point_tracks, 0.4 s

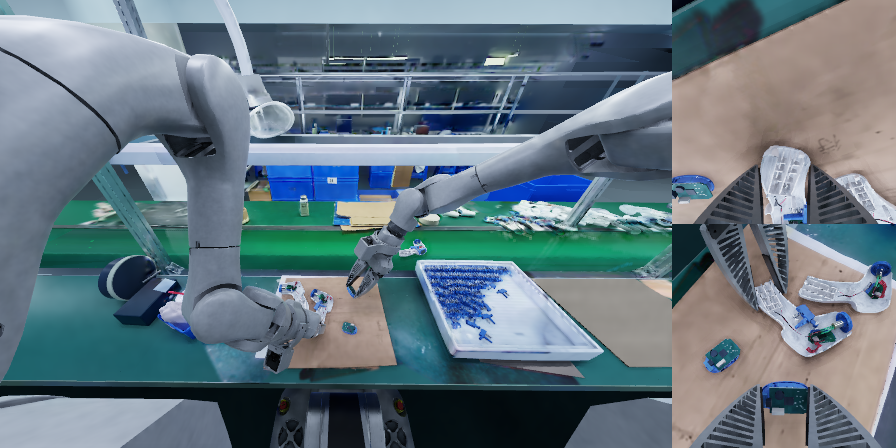R 59 216 644, -45 81 39, -47 -58 67, 40. L -63 312 601, 21 47 86, -92 -20 34, 41. Base. Camera 617, 0 -84 -55
0: (372.6, 262.6, 0.597)
1: (358.7, 296.3, 0.624)
2: (349.2, 281.9, 0.664)
10: (301.5, 323.1, 0.499)
11: (307.1, 320.7, 0.612)
12: (324.5, 328.0, 0.591)
base: (0.000, 0.000, 0.000)

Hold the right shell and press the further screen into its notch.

0: (377.3, 274.5, 0.590)
1: (348.9, 299.1, 0.616)
2: (346.8, 284.1, 0.657)
10: (301.4, 323.1, 0.499)
11: (307.9, 321.1, 0.611)
12: (323.5, 327.6, 0.592)
